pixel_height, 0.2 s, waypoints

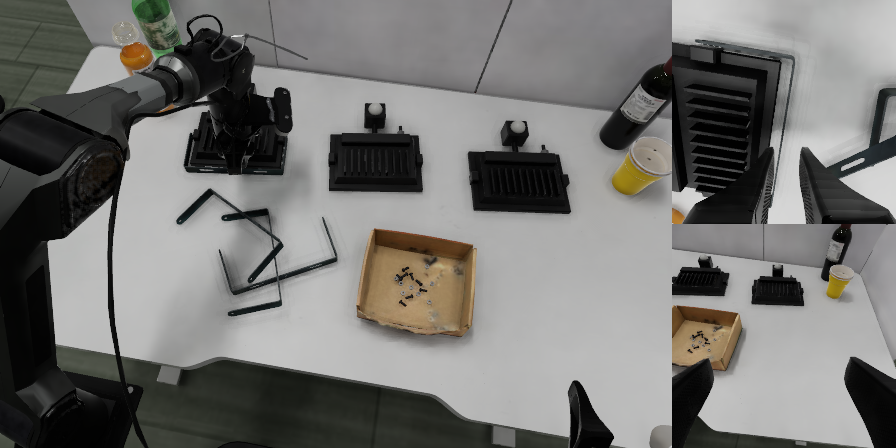R 286 471 52, 10 49 87, 99 -6 -8, 99. L -162 644 455, -9 100 3, 10 4 -99, 18. Camera 705, 0 89 45, 100 0 0

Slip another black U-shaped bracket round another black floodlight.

L237163076504452496502
